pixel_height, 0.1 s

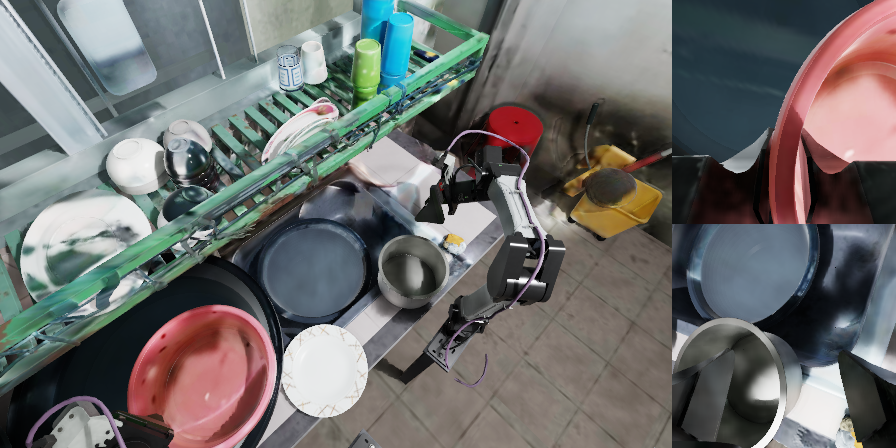R 243 771 540, -82 52 25, 47 35 81, 86. L -321 681 22, -48 66 57, 59 -24 77, 19. Camera 966, 0 84 54, 100 0 0

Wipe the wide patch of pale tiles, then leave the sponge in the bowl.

R431206177514504500501 L150425285500500500481
